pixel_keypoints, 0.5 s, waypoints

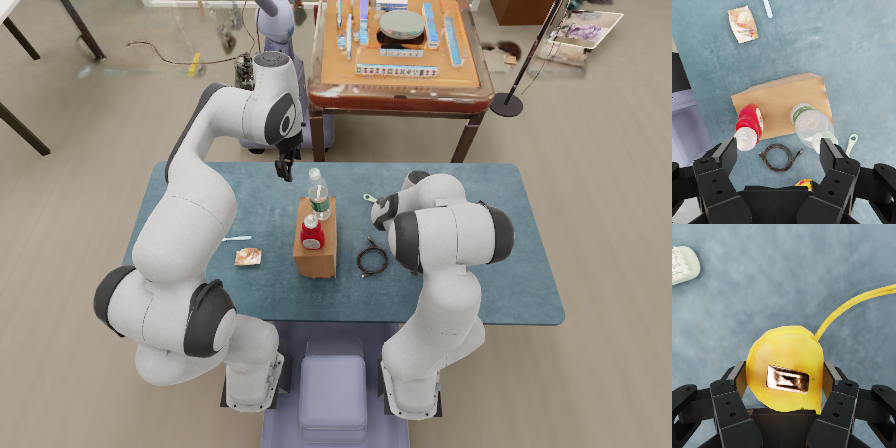R 250 34 1304, 2 51 86, 70 60 -38, 61. L -118 -155 969, 2 50 87, 26 -84 48, 70. Camera 1224, -1 -50 -87

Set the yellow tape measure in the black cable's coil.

R554504471545524468554535480 L451368500461399498452432502
